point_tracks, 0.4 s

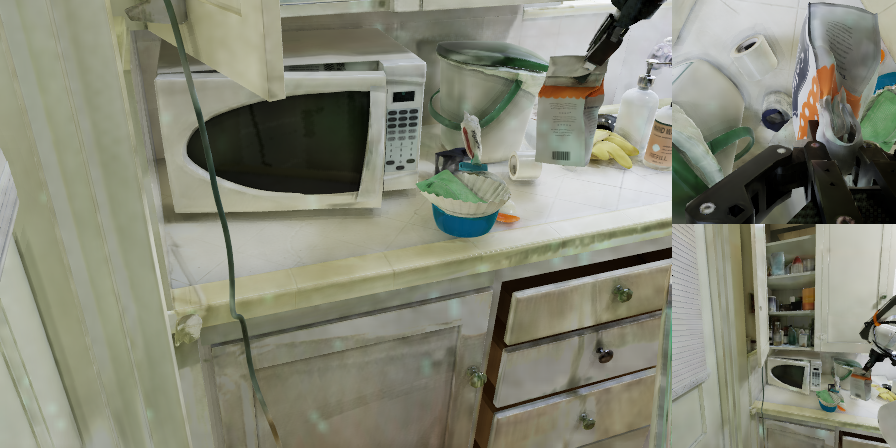R 411 -254 972, -35 67 65, -38 54 -75, 16. Camera 520, 0 -87 -50
0: (631.1, 5.5, 0.894)
1: (583.1, 68.0, 0.986)
2: (581.9, 75.3, 0.959)

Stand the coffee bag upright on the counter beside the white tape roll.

0: (645.2, 38.4, 0.923)
1: (596.3, 95.3, 1.014)
2: (595.1, 100.0, 0.999)
